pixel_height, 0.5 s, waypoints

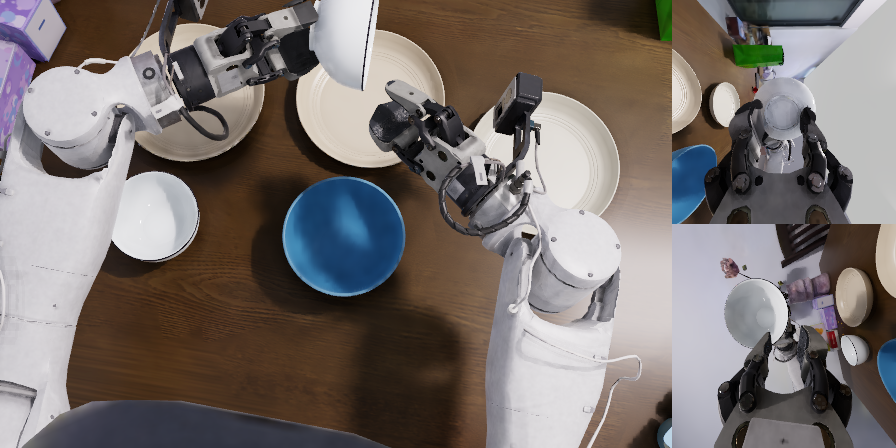R 57 790 338, -67 3 74, -19 96 -21, 36. L -30 745 397, 90 1 43, 1 -100 1, 47. Camera 1025, 0 97 25, 100 0 0

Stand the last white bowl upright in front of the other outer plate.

R361071233501501500501 L305025283501500499456
